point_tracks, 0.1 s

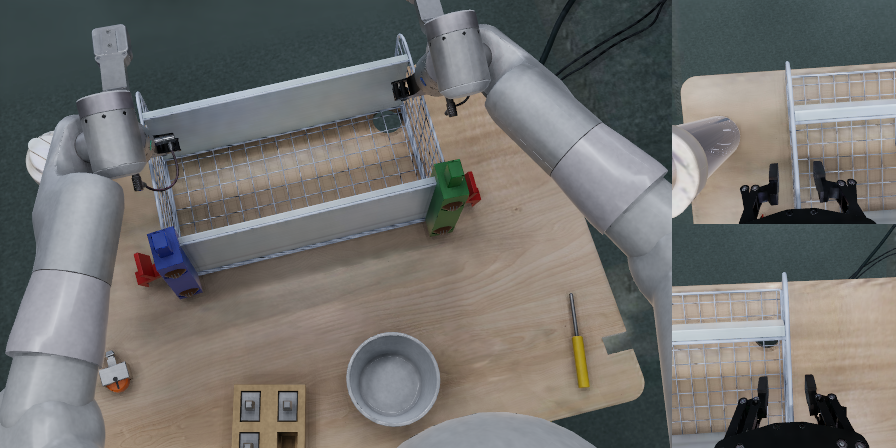R 117 -190 1178, -8 -1 100, 97 -23 7, 34. L -260 -99 1147, -8 -2 100, 97 -22 8, 33. Camera 1217, 0 -31 -95
0: (434.9, 76.0, 1.058)
1: (399.9, 94.0, 1.176)
2: (436.7, 85.7, 1.180)
10: (133.7, 145.3, 1.027)
11: (166.5, 147.9, 1.149)
12: (128.7, 156.1, 1.145)

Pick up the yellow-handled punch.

0: (443.2, 68.2, 1.013)
1: (405.7, 86.9, 1.131)
2: (444.0, 78.1, 1.135)
10: (126.6, 142.3, 0.983)
11: (164.6, 143.7, 1.105)
12: (118.0, 153.8, 1.100)
